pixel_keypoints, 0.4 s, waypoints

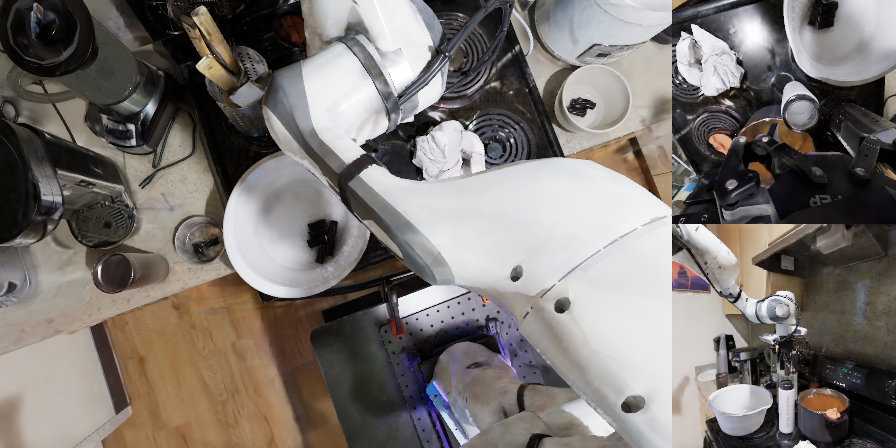R 9 -205 671, 0 7 100, -99 14 -1, 85. Camera 916, 0 -7 -100

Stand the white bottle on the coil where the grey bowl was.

R508293600534327582479339583
